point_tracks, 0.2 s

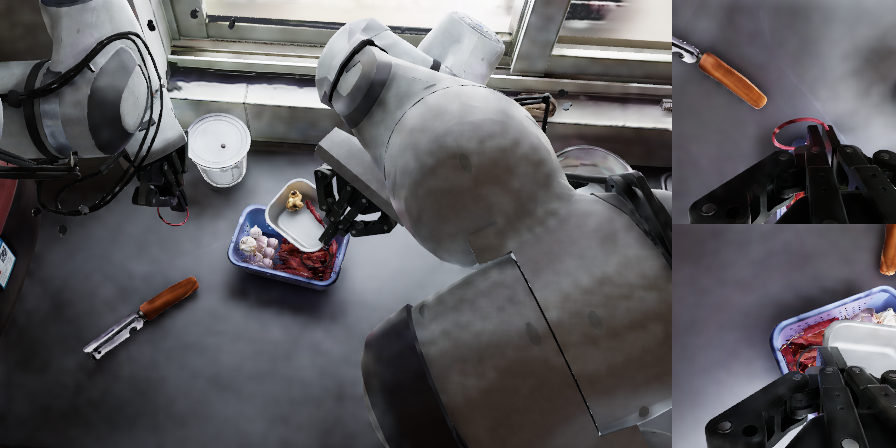R -9 15 971, -47 67 58, -77 -63 10, 2. L -215 -31 974, 11 58 81, 24 -80 55, 6. Camera 966, 0 -49 -87
0: (373.7, 172.2, 0.902)
1: (335.7, 240.4, 0.970)
2: (322.8, 229.9, 0.972)
10: (149.5, 141.5, 0.877)
11: (181.2, 193.8, 0.981)
12: (174.3, 208.7, 0.967)

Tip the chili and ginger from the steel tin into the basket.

0: (371.7, 172.7, 0.909)
1: (333.6, 238.0, 0.980)
2: (322.4, 228.7, 0.982)
10: (149.5, 141.5, 0.877)
11: (180.5, 195.4, 0.979)
12: (175.1, 207.1, 0.968)
